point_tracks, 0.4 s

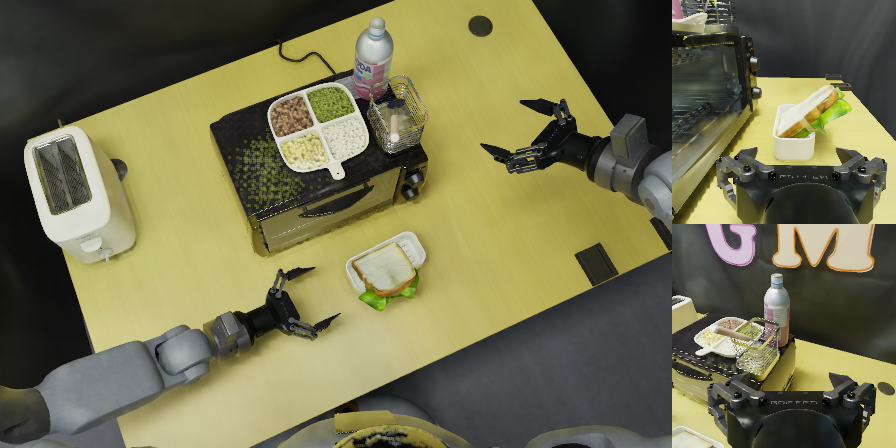R 266 -164 1010, -64 -40 66, 67 -71 23, 101. L -15 127 1201, 84 -34 43, 48 83 -27, 101. Camera 1249, 0 -31 -95
0: (565.6, 146.0, 0.932)
1: (476.9, 147.8, 0.996)
2: (522.8, 97.7, 1.024)
10: (273.2, 315.2, 1.149)
11: (343.3, 317.4, 1.184)
12: (313.2, 263.1, 1.217)

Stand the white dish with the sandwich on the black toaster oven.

0: (565.5, 146.1, 0.932)
1: (476.8, 148.0, 0.996)
2: (522.9, 97.8, 1.024)
10: (272.5, 314.5, 1.164)
11: (341.8, 318.0, 1.198)
12: (313.0, 263.5, 1.231)
